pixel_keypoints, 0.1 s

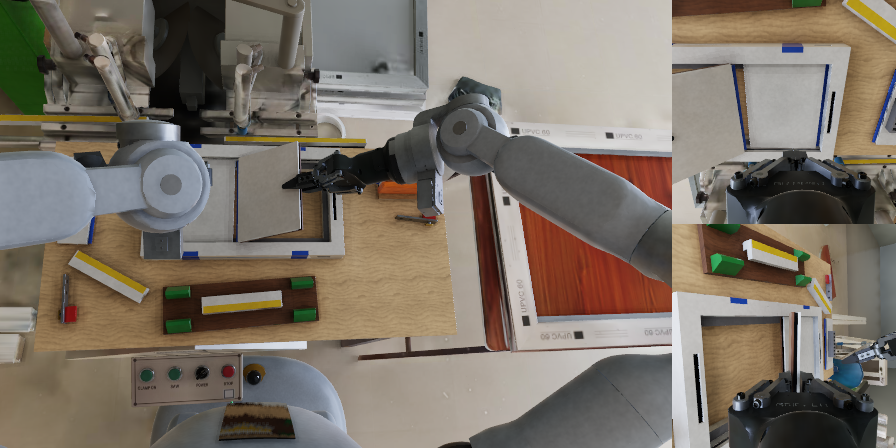R -74 -58 815, -90 19 39, -43 -27 -86, 10. L -229 -74 779, -17 -11 98, -99 0 -17, 0. Camera 1068, 16 -27 -95

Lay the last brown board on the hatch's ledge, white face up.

R523421506458449501451443512 L340430500
